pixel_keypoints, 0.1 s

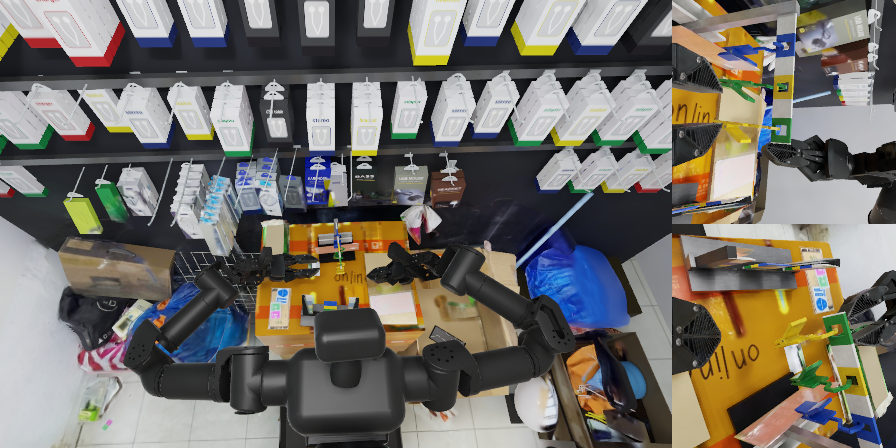R 122 176 1217, -70 26 67, 23 -80 55, 0. L -71 141 1209, 95 -3 32, 19 86 -47, 30. Camera 1275, 0 -48 -88

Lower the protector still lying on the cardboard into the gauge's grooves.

R559578492533590502535583502 L444565500481574498478550502
